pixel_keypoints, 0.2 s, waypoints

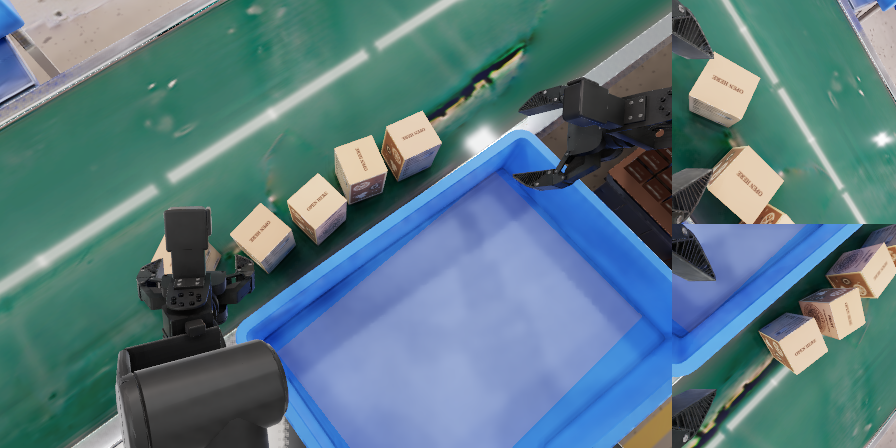R 286 -130 754, -51 2 86, 12 -99 9, 100. L -200 56 698, -22 -27 94, 98 -4 22, 102. Camera 844, 0 -30 -95

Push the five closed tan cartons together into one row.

R728347507662427510663322508 L353597503399554504318553505
